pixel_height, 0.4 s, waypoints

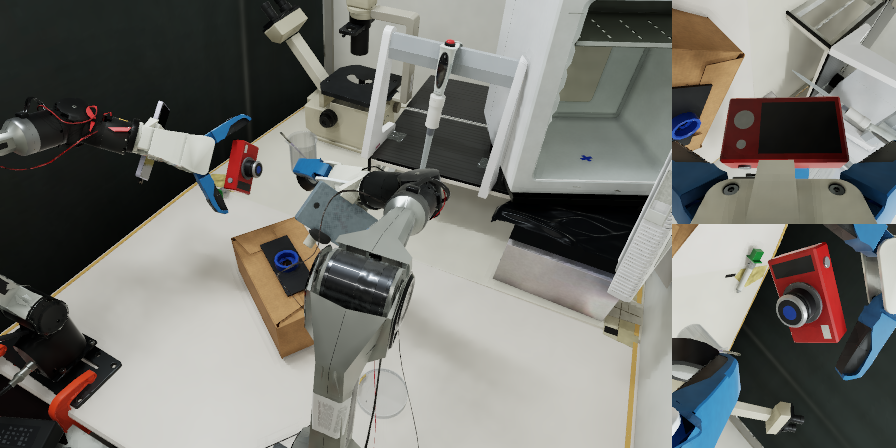R -54 589 743, -61 46 65, -67 -73 -11, 40. L -175 571 749, 87 46 16, 24 -68 69, 98. Camera 820, 0 69 72, 100 1 0

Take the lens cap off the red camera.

R344213169517482448489 L253180236538528527479
